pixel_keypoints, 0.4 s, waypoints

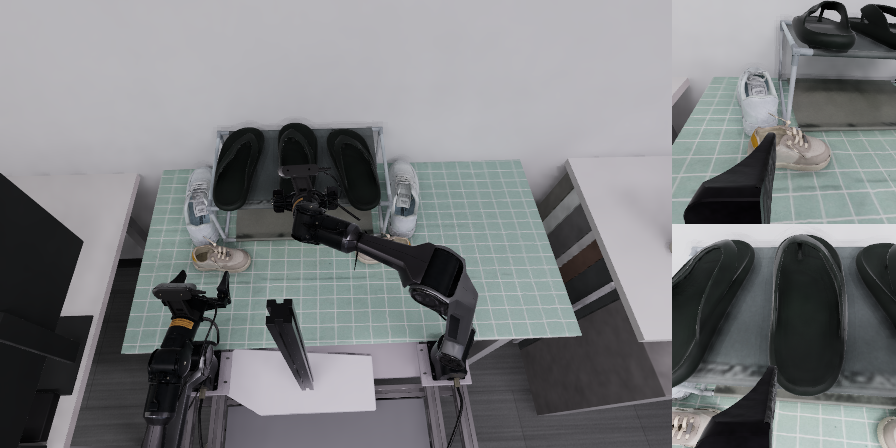R -77 -75 945, -11 -32 94, 99 -6 10, 100. L -314 125 922, 7 -68 73, 100 1 -8, 100. Camera 1040, 1 -50 -87

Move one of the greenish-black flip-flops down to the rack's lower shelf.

R458475516435455517484452510
